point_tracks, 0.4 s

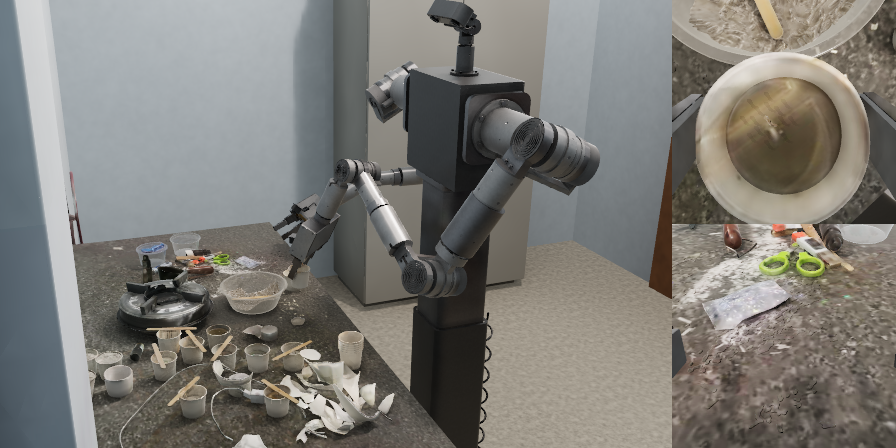R -164 22 2312, -85 50 -16, -35 -29 89, 80. L -96 115 1932, -39 80 45, 39 -30 87, 55. Camera 887, 0 -94 -34
0: (315.6, 211.3, 2.331)
1: (286.4, 236.4, 2.267)
2: (277.1, 226.4, 2.356)
10: (315.9, 231.7, 1.878)
11: (304.0, 264.4, 1.965)
12: (291.2, 274.9, 1.899)

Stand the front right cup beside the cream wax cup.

0: (315.6, 211.4, 2.331)
1: (286.5, 236.5, 2.267)
2: (277.1, 226.4, 2.356)
10: (317.7, 243.9, 1.963)
11: (303.8, 275.8, 2.044)
12: (295.7, 286.2, 1.980)
